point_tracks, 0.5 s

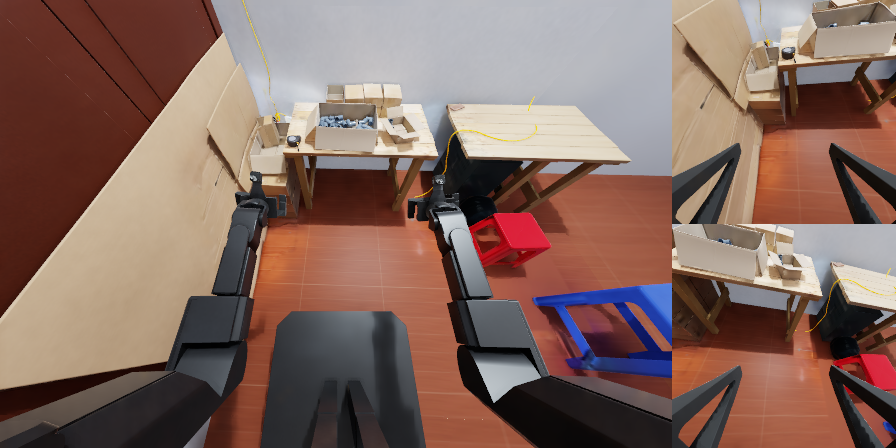R 305 -81 636, 10 -46 88, 98 -9 -16, 99. L -233 -90 636, -6 -46 89, 99 6 10, 99. Base. Camera 670, 0 -50 -87
0: (439.9, 214.7, 0.529)
1: (407.8, 201.9, 0.645)
2: (445.0, 198.2, 0.626)
10: (255.8, 211.6, 0.529)
11: (285.1, 198.7, 0.642)
12: (248.8, 196.1, 0.630)
base: (0.000, 0.000, 0.000)

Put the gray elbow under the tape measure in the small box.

0: (439.9, 214.6, 0.529)
1: (407.8, 201.9, 0.645)
2: (445.0, 198.1, 0.626)
10: (255.8, 211.6, 0.529)
11: (285.1, 198.7, 0.642)
12: (248.9, 196.1, 0.630)
base: (0.023, 0.000, 0.000)
